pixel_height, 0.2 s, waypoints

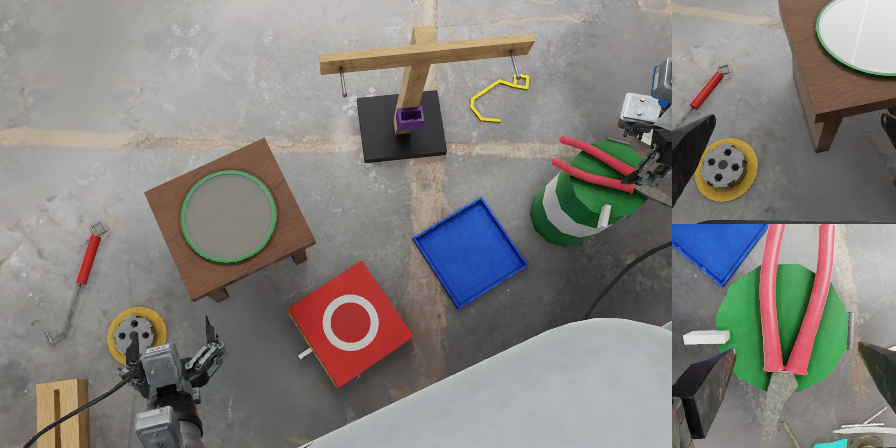R 434 908 329, -10 99 3, 26 0 97, 80. L -240 958 87, -21 59 78, 97 3 24, 101. Camera 1200, 0 97 24, 100 0 0

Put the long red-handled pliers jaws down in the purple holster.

R621163272497499494494
